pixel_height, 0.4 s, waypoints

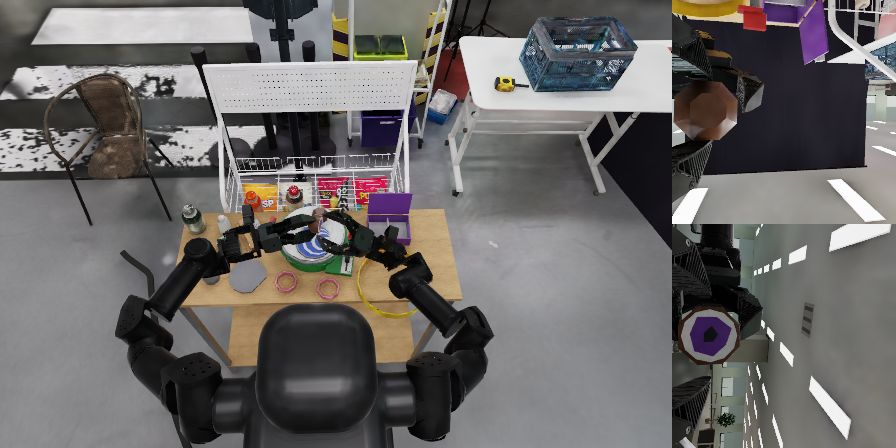R -43 1015 658, -91 -37 21, 24 -4 97, 72. L -49 1012 657, 96 -6 28, -6 -100 -1, 52. Camera 1361, 1 84 55, 100 -1 0

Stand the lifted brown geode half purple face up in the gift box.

R319224347500500500472 L317224349500500500490
